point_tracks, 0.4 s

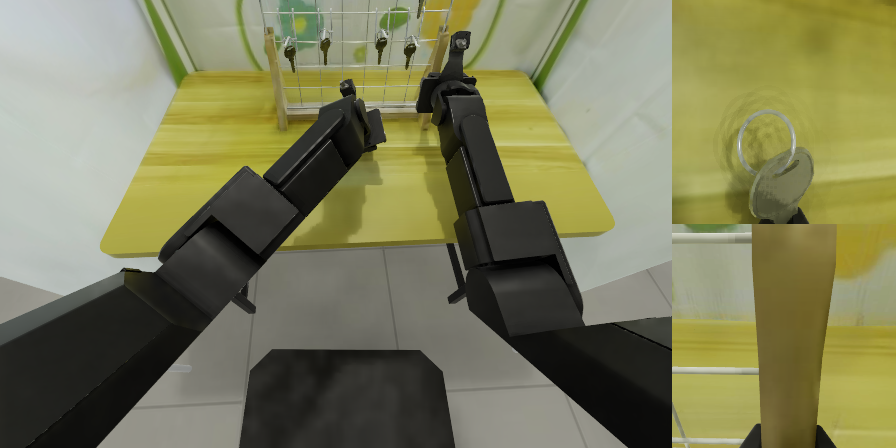R 214 -314 594, 0 -71 70, 100 -1 -1, 18. L 75 -179 613, 38 -1 93, 91 -20 -37, 5. Base. Camera 465, -1 -50 -87
0: (450.3, 102.5, 0.510)
1: (425.1, 80.8, 0.594)
2: (442.6, 80.6, 0.594)
10: (351.9, 127.8, 0.502)
11: (374.5, 142.9, 0.608)
12: (363.8, 146.5, 0.618)
base: (0.000, 0.000, 0.000)

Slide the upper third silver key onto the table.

0: (450.2, 102.4, 0.510)
1: (426.2, 80.8, 0.594)
2: (441.4, 80.6, 0.594)
10: (350.2, 128.1, 0.504)
11: (371.6, 143.6, 0.611)
12: (363.2, 146.4, 0.619)
